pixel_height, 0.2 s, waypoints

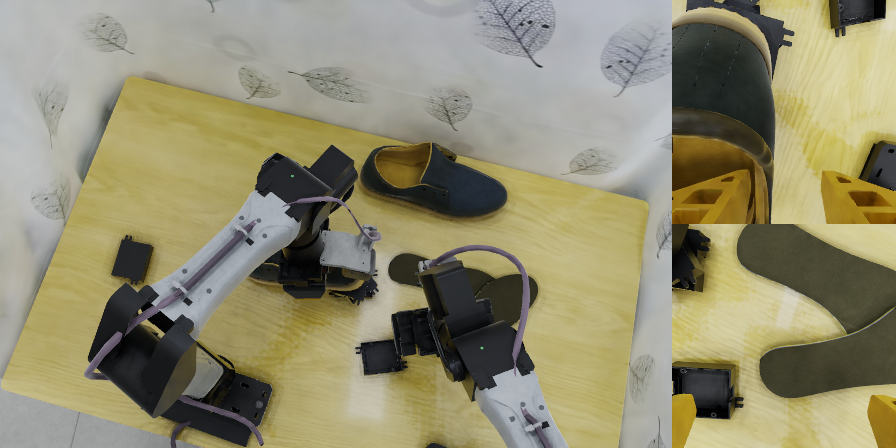R 152 937 131, -5 95 30, 99 0 17, 87. L -36 916 195, 10 96 -25, -6 -24 -97, 35. Camera 1051, 0 96 29, 100 0 0

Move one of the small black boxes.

R420337098495505499501 L311258166504499498501
